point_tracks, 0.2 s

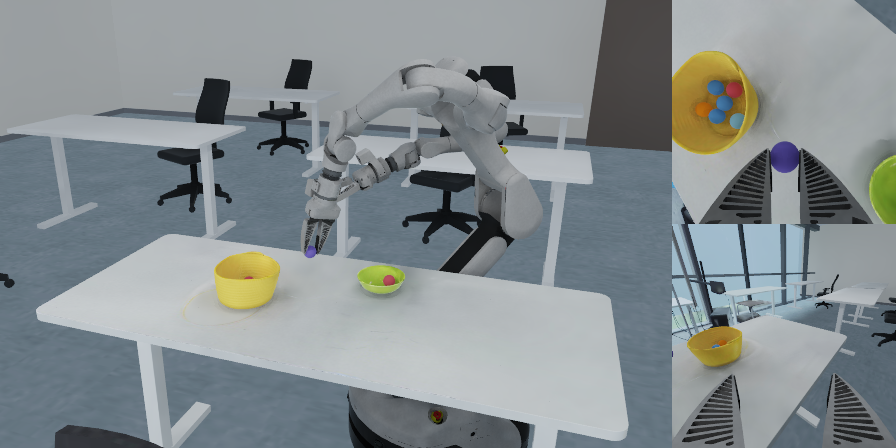R -24 -105 2160, -88 45 -16, -33 -32 89, 119. L -77 77 1841, -26 90 34, 84 3 55, 36. Camera 859, 0 -94 -34
0: (358.3, 180.3, 2.179)
1: (335.5, 200.4, 2.098)
2: (323.3, 189.8, 2.222)
10: (320.7, 213.5, 1.800)
11: (318.7, 249.1, 1.856)
12: (302.9, 248.9, 1.825)

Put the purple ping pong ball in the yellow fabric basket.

10: (311.3, 212.8, 1.794)
11: (306.6, 247.8, 1.852)
12: (292.1, 247.5, 1.819)
